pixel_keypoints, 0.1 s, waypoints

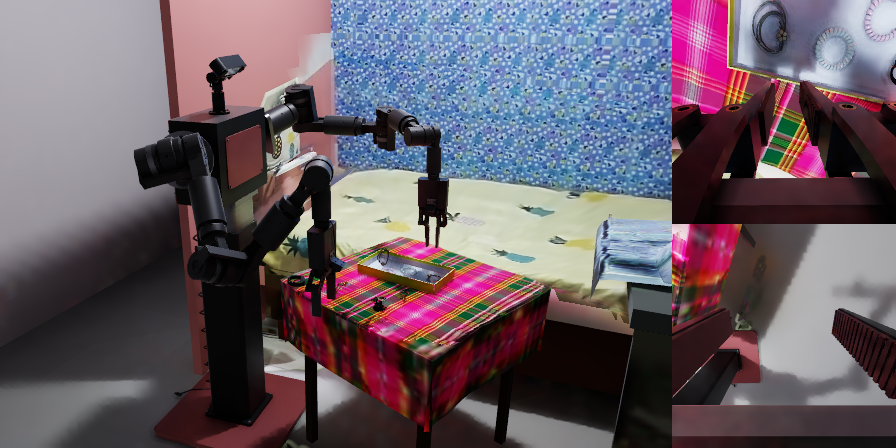R -29 209 1498, 2 94 34, -35 32 -88, 86. L 320 61 1998, 3 95 30, -93 -8 36, 24. Camera 847, 0 -94 -34

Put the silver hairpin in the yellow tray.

R487559500496611500481639500 L595467516587518515603519517
